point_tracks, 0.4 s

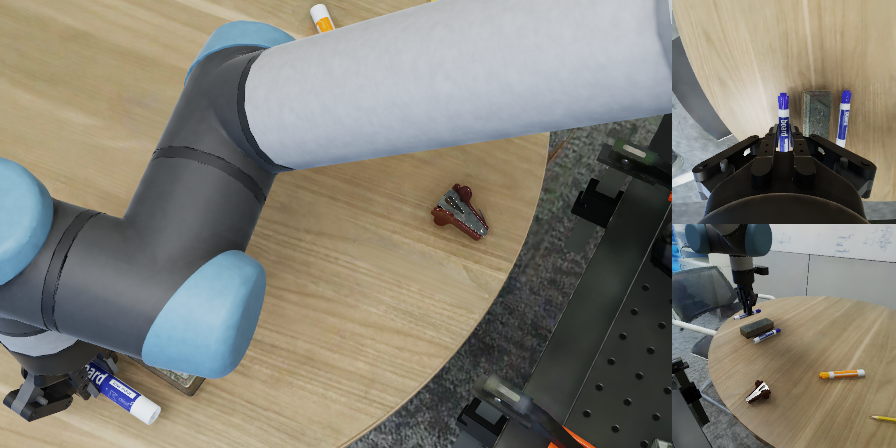R -200 121 815, 0 43 90, 54 -76 36, 16. Camera 855, 0 -43 -90
0: (56.1, 321.3, 0.706)
1: (78.9, 389.2, 0.808)
2: (106.7, 353.6, 0.821)

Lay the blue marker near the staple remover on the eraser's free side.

0: (68.3, 337.2, 0.737)
1: (95.0, 393.0, 0.842)
2: (109.8, 374.0, 0.849)
